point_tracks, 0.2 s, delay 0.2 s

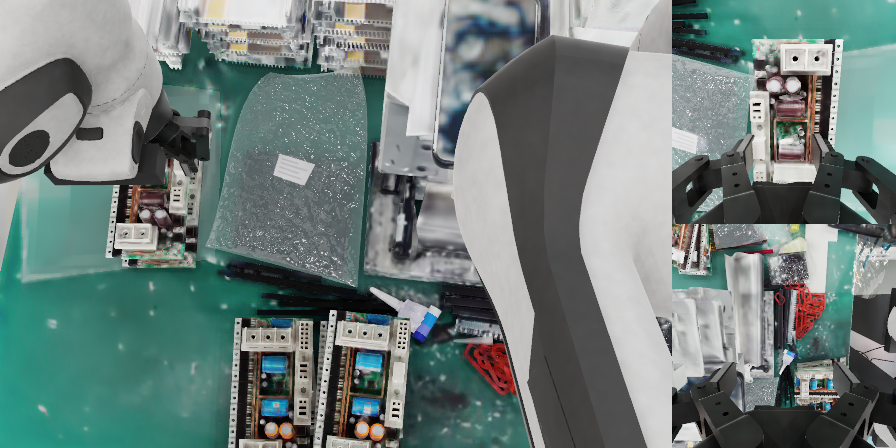R 184 -8 590, 1 33 94, -11 94 -33, 85. L -174 -60 859, 6 34 94, -100 0 7, 49. Camera 874, 0 -33 -94
0: (672.0, 136.5, 0.476)
1: (609.3, 141.6, 0.607)
2: (608.2, 287.0, 0.572)
10: (122.6, 105.7, 0.746)
11: (123.8, 162.9, 0.861)
12: (193.2, 162.4, 0.856)

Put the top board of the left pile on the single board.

10: (123.0, 106.6, 0.757)
11: (145.2, 161.5, 0.871)
12: (174.2, 161.2, 0.869)
